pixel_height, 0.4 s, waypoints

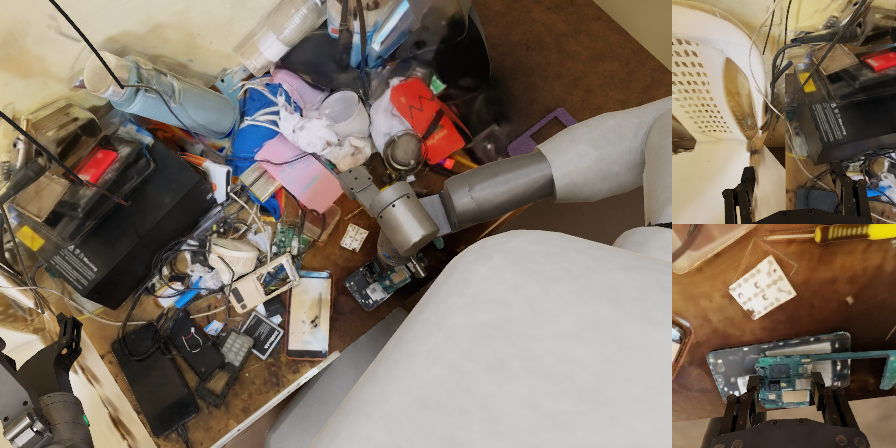R 87 910 217, 1 100 0, 84 -1 54, 48. L -372 705 73, -53 60 60, 75 1 66, 72. Camera 940, 0 95 31, 100 0 0

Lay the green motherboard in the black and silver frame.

R379273030500495500493
